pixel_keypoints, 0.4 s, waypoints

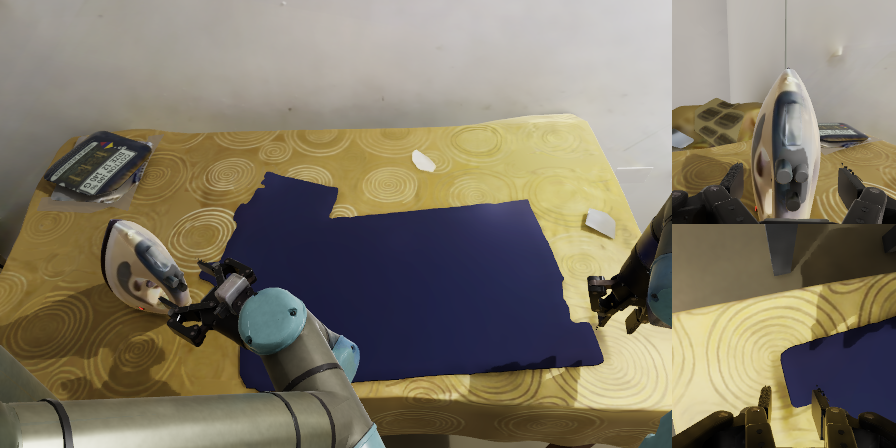R 439 151 720, 7 64 77, -96 -15 22, 36. L -250 98 756, -82 -30 49, 55 -67 50, 78. Camera 775, -7 -63 -77

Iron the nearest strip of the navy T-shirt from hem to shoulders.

R813581500796649501761638499 L400639535368557519324624517
